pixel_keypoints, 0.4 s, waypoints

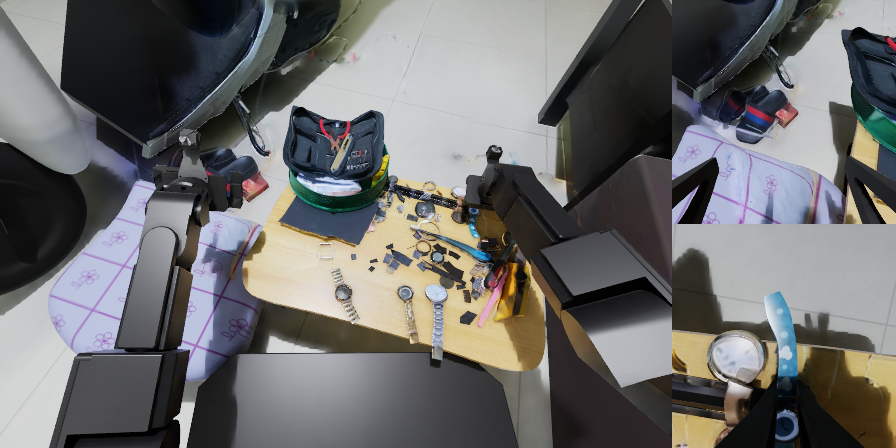R 346 -55 742, 7 18 98, 98 15 -9, 14. L -251 -93 593, -10 -45 89, 99 6 14, 99. Base. Camera 626, 0 -51 -86

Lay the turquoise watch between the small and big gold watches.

R660441477632464479641466481 L354463500 B500500500
